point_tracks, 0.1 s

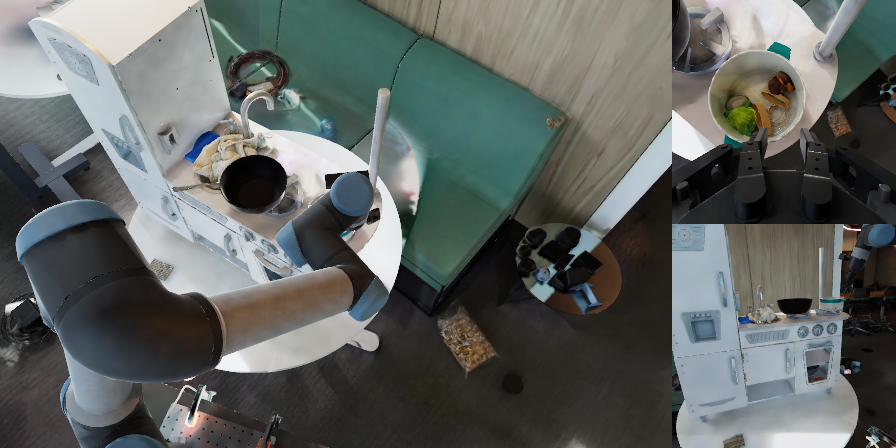R 29 -1 1131, 0 18 98, 99 -10 2, 35. Camera 1535, 0 -52 -85
0: (350.2, 212.8, 1.013)
1: (336.7, 224.7, 1.130)
2: (360.3, 222.3, 1.132)

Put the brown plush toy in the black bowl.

0: (341.4, 203.0, 1.034)
1: (334.6, 214.4, 1.154)
2: (357.6, 214.9, 1.148)
